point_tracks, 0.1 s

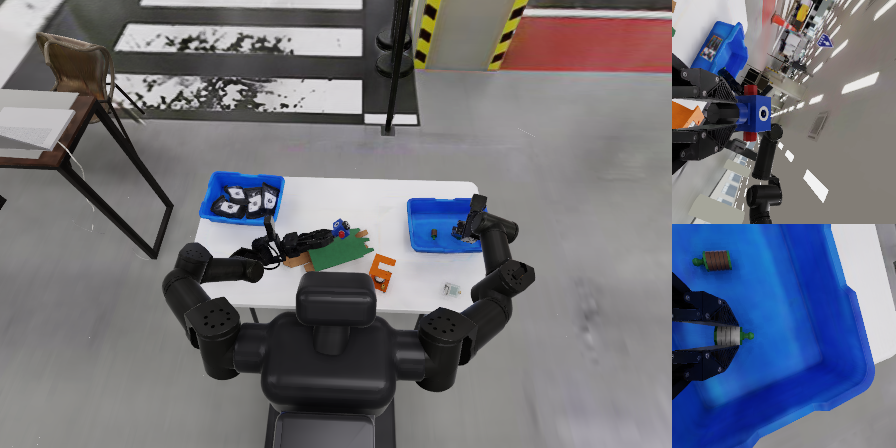R 495 46 1455, 13 16 98, 94 29 -18, 22. L -22 42 1241, 97 -23 -13, 2 56 -83, 25. Camera 1323, -1 -50 -86
0: (466.3, 231.1, 1.338)
1: (454.6, 233.9, 1.459)
2: (465.1, 236.9, 1.451)
10: (296.2, 244.0, 1.257)
11: (329.6, 240.2, 1.223)
12: (329.6, 232.5, 1.260)

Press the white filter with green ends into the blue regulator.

0: (468.1, 227.1, 1.315)
1: (458.8, 230.9, 1.434)
2: (463.9, 232.4, 1.430)
10: (296.2, 244.0, 1.257)
11: (329.6, 238.1, 1.233)
12: (329.6, 234.6, 1.250)
